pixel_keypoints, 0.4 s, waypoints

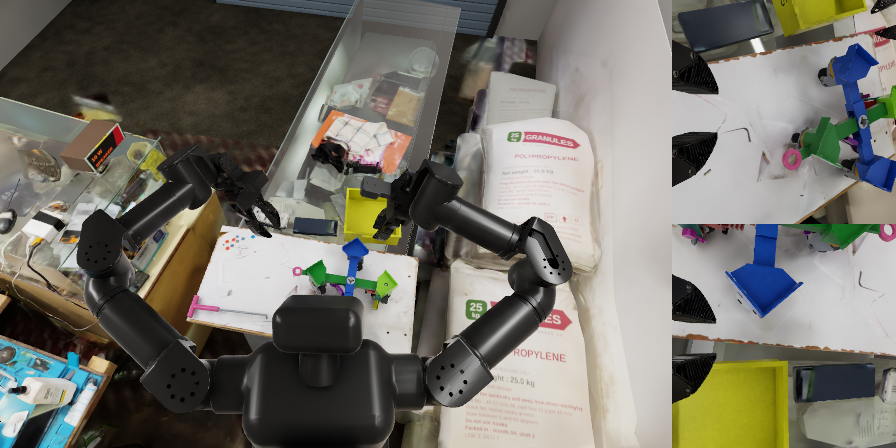R 122 22 1151, -33 48 81, 9 -84 53, 26. L -185 14 1134, 48 68 55, -48 73 -49, 34. Camera 1091, 3 -55 -84

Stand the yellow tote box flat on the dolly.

R554481565539520562538504557 L410462500429520498442495502
